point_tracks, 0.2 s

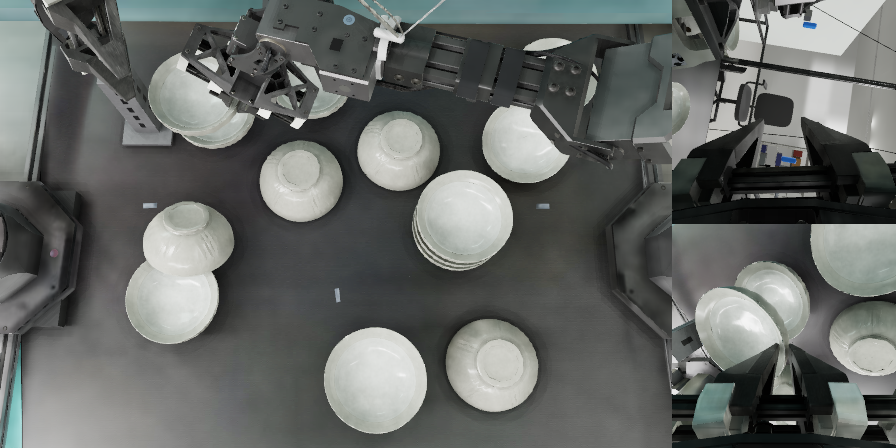R -123 -151 741, -36 13 93, 87 41 28, 8. L -202 -139 568, 57 81 -12, 19 -27 -94, 37. Camera 799, -1 -26 -96
0: (260.0, 65.8, 0.630)
1: (226.2, 96.6, 0.737)
2: (247.2, 107.3, 0.745)
10: (58.1, -19.6, 0.583)
11: (118.3, 61.3, 0.541)
12: (127.2, 91.6, 0.595)

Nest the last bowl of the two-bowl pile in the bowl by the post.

0: (262.1, 57.4, 0.626)
1: (230.8, 88.9, 0.734)
2: (245.6, 96.7, 0.740)
10: (57.9, -19.4, 0.582)
11: (117.0, 60.5, 0.539)
12: (126.5, 92.1, 0.594)
